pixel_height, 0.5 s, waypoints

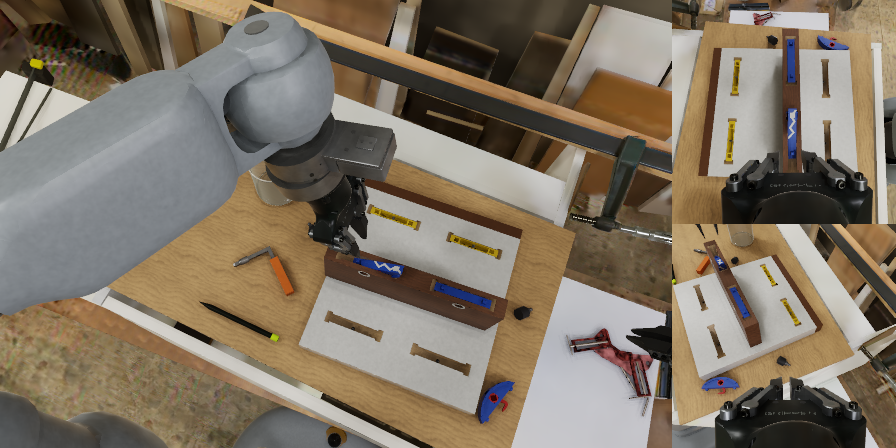R 352 588 93, -36 85 39, 73 0 68, 9. L 31 609 214, 29 95 -11, -33 -1 -94, 26. Camera 1161, 0 93 37, 100 0 0

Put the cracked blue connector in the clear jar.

R636336573500500500500 L387260535505500515501
